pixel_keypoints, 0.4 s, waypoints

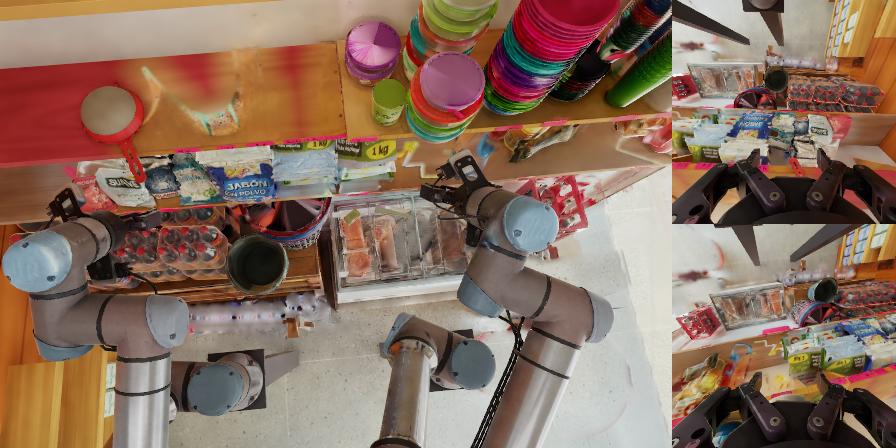R 236 -76 894, -17 -26 95, -98 -7 -19, 85. L -423 -17 860, -4 -24 97, -99 11 -1, 88. Camera 1264, 0 -27 -96

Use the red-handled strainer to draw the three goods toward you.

R535485520528464517492443486 L226522487235502488287493488
